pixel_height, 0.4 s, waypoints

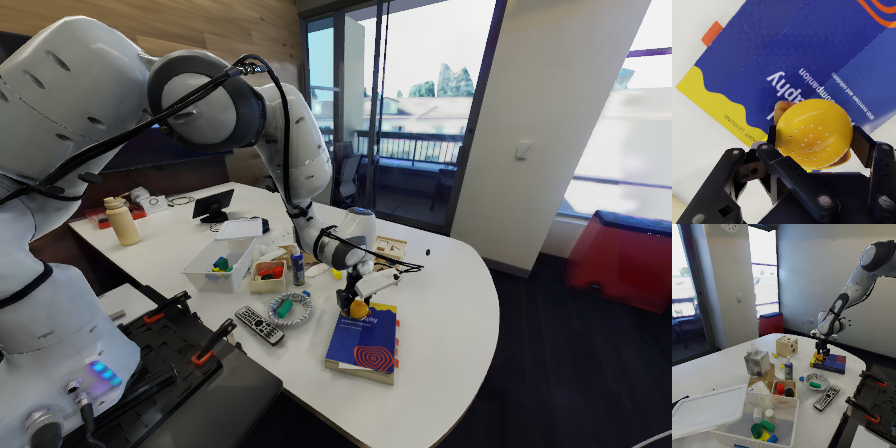R 64 573 561, 1 100 1, -87 1 -50, 72. Camera 643, 0 43 90, 100 1 0

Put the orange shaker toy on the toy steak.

R356306071500501502460
